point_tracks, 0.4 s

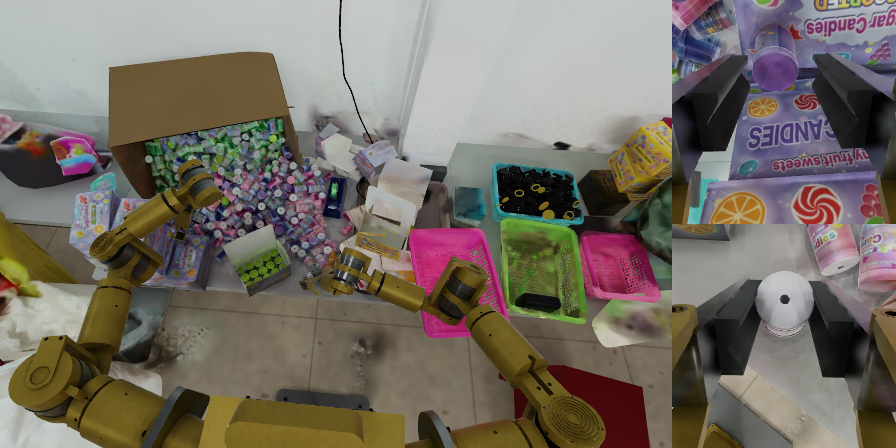R -86 181 1263, -27 7 96, 85 -46 27, 26. L -501 33 1213, -39 44 81, -6 86 -50, 38. Camera 1243, 2 -49 -87
0: (318.6, 279.7, 1.148)
1: (304.8, 280.7, 1.257)
2: (316.6, 273.9, 1.270)
10: (184.8, 217.3, 1.116)
11: (180.1, 242.0, 1.199)
12: (184.9, 226.6, 1.228)

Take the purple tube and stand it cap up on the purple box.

0: (335.0, 262.5, 1.085)
1: (310.2, 264.7, 1.175)
2: (315.3, 262.9, 1.187)
10: (164.4, 216.9, 1.031)
11: (180.6, 248.2, 1.114)
12: (186.0, 228.8, 1.150)
